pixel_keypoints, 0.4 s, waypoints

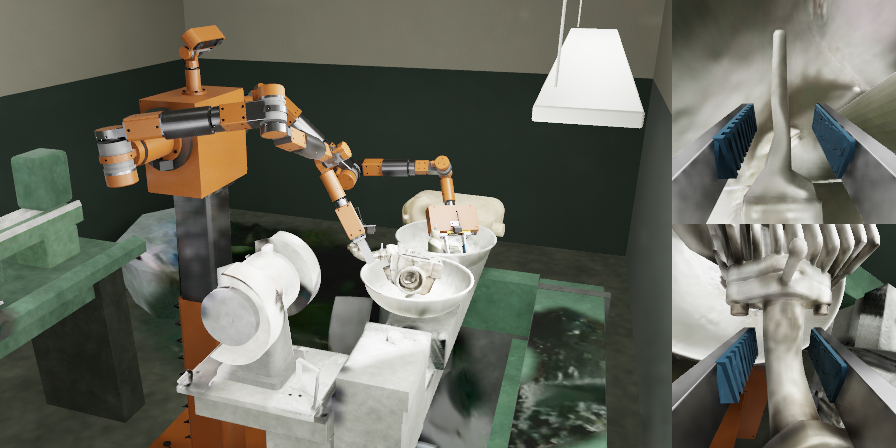R 91 91 1877, 45 89 4, -3 6 -100, 42. L 384 95 2195, 8 93 -36, -99 4 -12, 46. Camera 880, 0 -94 -34

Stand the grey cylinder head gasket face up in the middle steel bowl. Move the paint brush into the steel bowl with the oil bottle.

R514504505535560494534562516 L614480502611532502628532502
